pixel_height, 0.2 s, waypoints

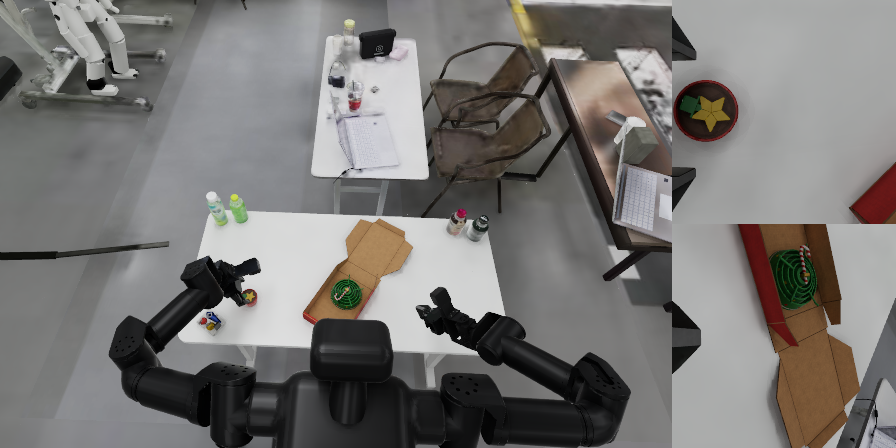R 299 1219 454, -43 71 56, 79 0 61, 0. L -311 1282 542, 26 96 10, 30 1 -95, 79. Camera 1376, 1 84 55, 100 -1 0

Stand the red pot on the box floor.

R420310157500500500500 L241292092499501501501
